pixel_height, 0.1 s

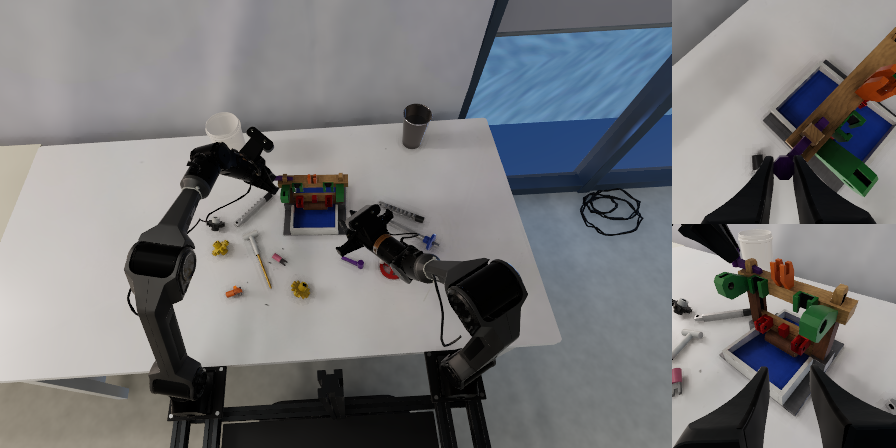R 9 846 487, -57 39 73, 78 -3 63, 31. L -197 814 604, 35 84 41, 71 5 -71, 15. Camera 979, -2 87 49, 100 3 0

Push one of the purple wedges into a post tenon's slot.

R348219133500500500499 L267175165500499500513
